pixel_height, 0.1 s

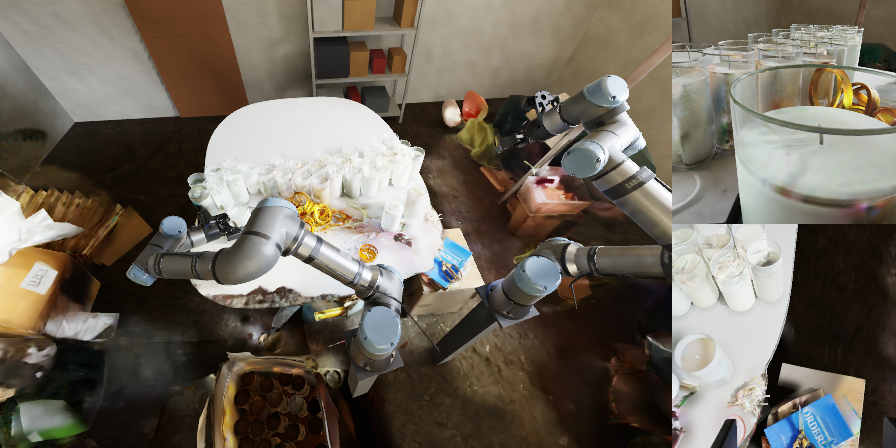R 585 590 786, -17 87 46, 95 2 32, 88. L -389 905 719, 73 29 62, 66 -3 -75, 79. Camera 1023, 0 79 61, 100 0 0

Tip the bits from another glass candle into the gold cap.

L241223104505496500460
